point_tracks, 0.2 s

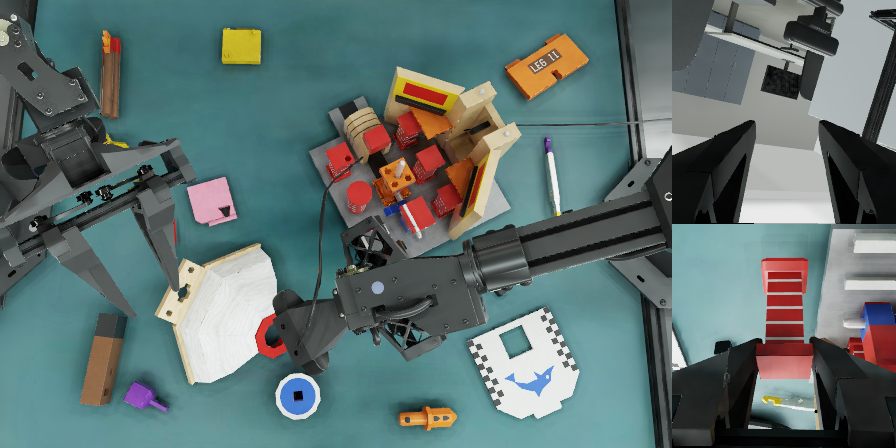R 89 69 706, 31 3 95, -45 -87 18, 26. L -157 51 482, 39 88 26, 78 -47 41, 34. Camera 784, 3 -21 -98
0: (387.6, 288.2, 0.592)
1: (419.0, 298.3, 0.702)
2: (400.8, 264.0, 0.711)
10: (70.7, 152.1, 0.450)
11: (174.7, 269.0, 0.493)
12: (114.7, 302.7, 0.471)

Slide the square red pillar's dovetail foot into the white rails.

0: (374.6, 284.8, 0.599)
1: (406.8, 283.3, 0.709)
2: (399.1, 268.6, 0.713)
10: (76.9, 153.3, 0.454)
11: (178.0, 270.1, 0.497)
12: (119.9, 302.6, 0.475)
